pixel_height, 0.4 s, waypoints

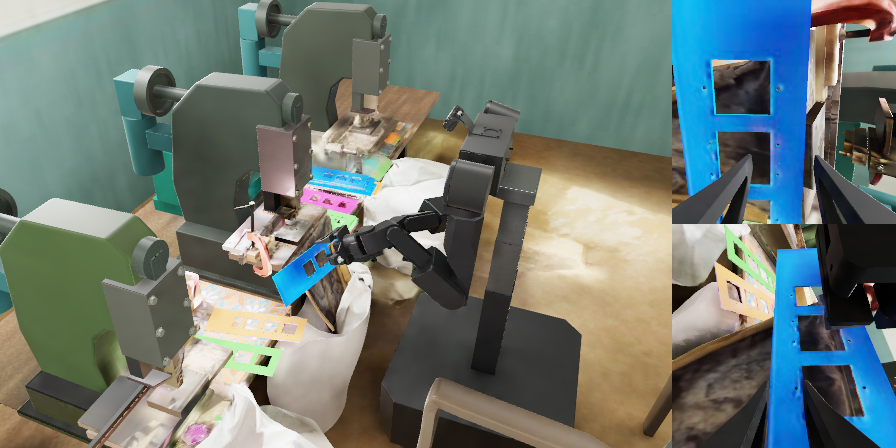R 20 1108 1437, -88 24 -42, -37 -88 28, 27. L -40 1045 1395, -84 44 33, -36 -89 26, 47. Camera 1246, 0 56 83, 100 0 0

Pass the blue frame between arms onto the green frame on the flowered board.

R343258135500500500473 L319249199500500501501
